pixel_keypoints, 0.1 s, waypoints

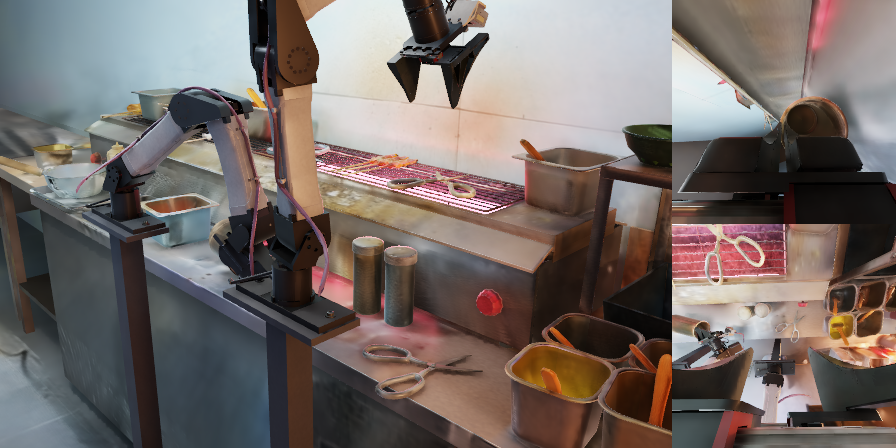R 161 -212 1064, 36 74 58, 66 24 -71, 87. L -169 31 1445, 34 -6 94, -31 93 17, 4. Camera 575, 0 -95 -32

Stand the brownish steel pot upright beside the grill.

R576209500 L399538504422542504427518503
